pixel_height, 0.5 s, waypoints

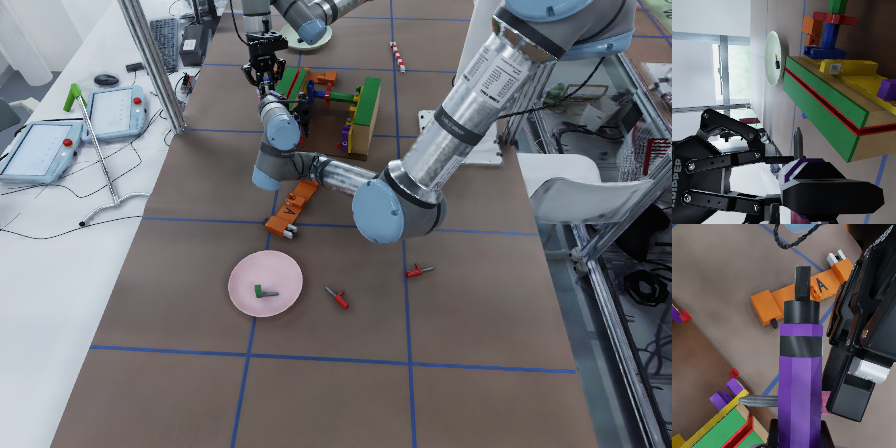R -210 795 1052, 5 93 -36, -83 -16 -54, 31. L -212 781 1006, -29 37 88, 6 93 -37, 35. Camera 1026, 0 82 58, 100 0 0

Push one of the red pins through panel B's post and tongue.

R268093231500500500469 L268104265499500501501
